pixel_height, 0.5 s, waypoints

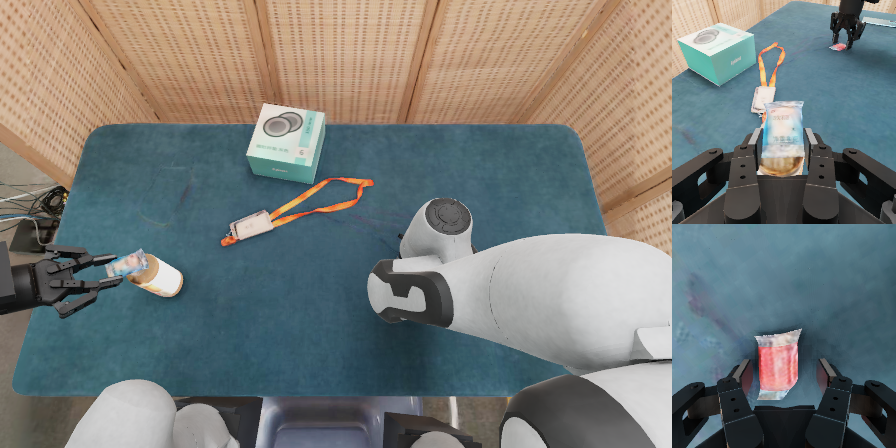R 172 833 216, 0 100 -1, -51 -1 -86, 57. L -418 660 171, 75 55 37, 44 0 -90, 35. Camera 859, 1 93 37, 100 -1 0

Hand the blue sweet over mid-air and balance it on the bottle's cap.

R408270020500500500500 L111268194502501498486
